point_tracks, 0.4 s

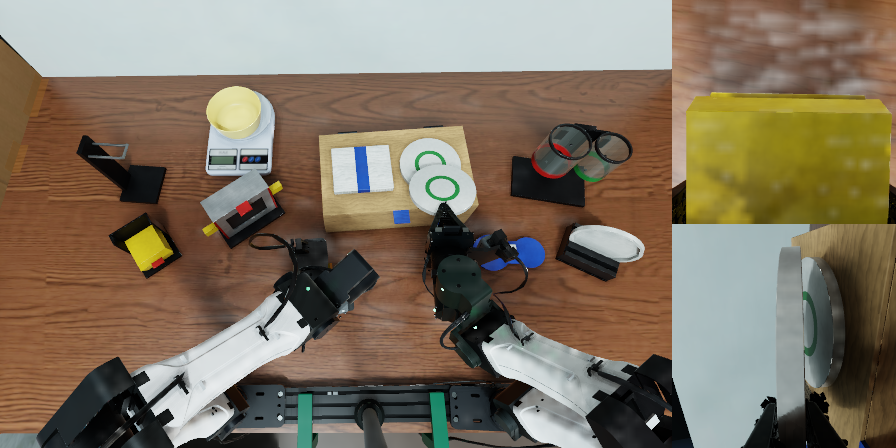R 190 -24 694, 5 -84 53, 8 54 84, 8. L -38 120 739, -7 -2 100, 99 -11 7, 72. Camera 799, -3 -35 -94
0: (450.2, 272.1, 0.630)
1: (444.6, 205.8, 0.682)
2: (442.2, 214.8, 0.705)
10: (317.2, 301.2, 0.619)
11: (339.8, 284.8, 0.742)
12: (291.4, 290.7, 0.736)

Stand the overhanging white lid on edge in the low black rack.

0: (493.6, 258.5, 0.576)
1: (489.1, 197.2, 0.646)
2: (485.2, 205.6, 0.662)
10: (251.2, 284.1, 0.554)
11: (283.0, 258.6, 0.676)
12: (232.9, 272.7, 0.669)
